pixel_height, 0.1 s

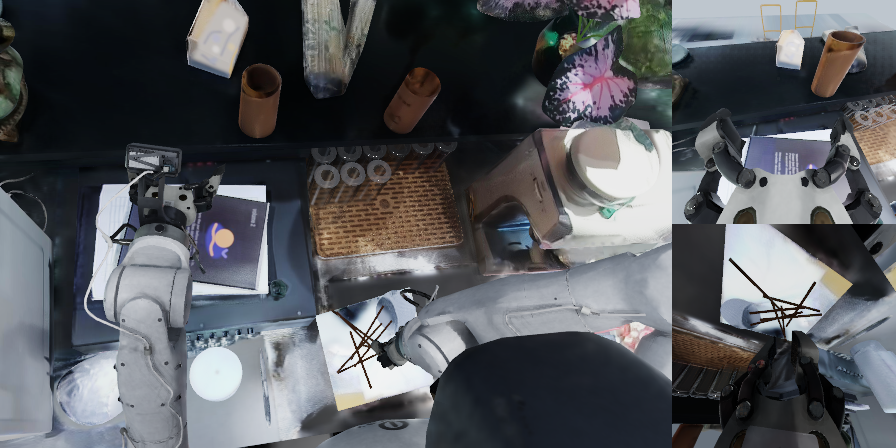R 291 957 125, -5 100 5, -75 0 -67, 20. L -101 777 388, 3 27 96, 100 -2 -3, 120. Camera 1072, 18 92 35, 98 -20 0

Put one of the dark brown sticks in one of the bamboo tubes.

R390345115502494501500
